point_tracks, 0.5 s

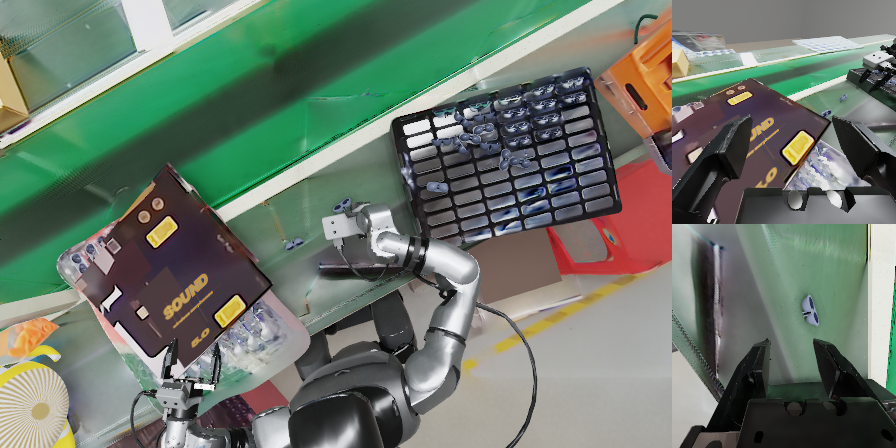R 48 -10 944, -16 -1 99, -22 -97 -5, 44. L -283 245 835, 9 -97 25, 99 7 -7, 80. Camera 1032, -3 -1 -100
0: (369.8, 219.7, 0.825)
1: (360.1, 233.3, 0.945)
2: (354.0, 206.0, 0.942)
10: (184.8, 410.0, 0.806)
11: (219.5, 348.1, 0.832)
12: (171.4, 343.5, 0.839)

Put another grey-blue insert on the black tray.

0: (335.5, 232.2, 0.832)
1: (331.7, 244.5, 0.952)
2: (322.4, 218.3, 0.949)
